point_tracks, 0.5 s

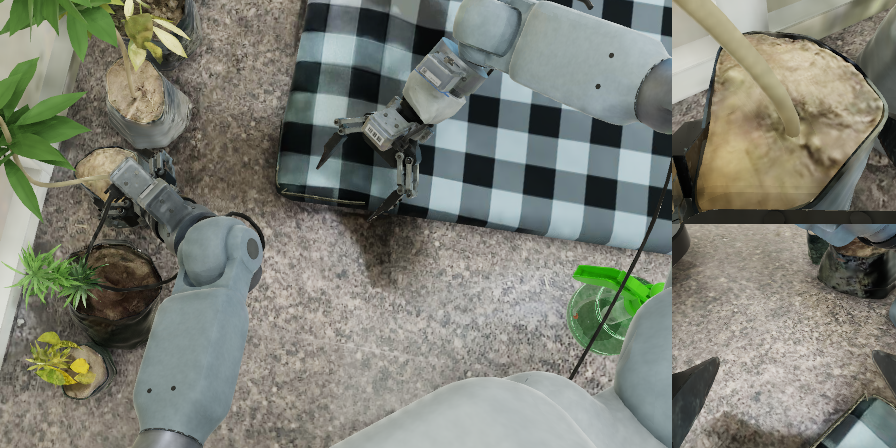R 9 -40 1177, -62 68 38, -68 -71 16, 99. L -326 -76 1292, -62 -38 68, 65 -74 17, 86. Camera 1329, 0 -23 -97
0: (400.9, 129.7, 1.131)
1: (373.3, 225.7, 1.167)
2: (313.0, 163.4, 1.186)
10: (153.9, 202.3, 1.210)
11: (139.9, 146.5, 1.301)
12: (90.0, 199.0, 1.283)

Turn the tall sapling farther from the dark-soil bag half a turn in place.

0: (400.8, 129.5, 1.131)
1: (373.4, 225.6, 1.167)
2: (312.9, 163.0, 1.186)
10: (155.6, 205.0, 1.212)
11: (142.5, 148.3, 1.304)
12: (90.6, 203.7, 1.284)
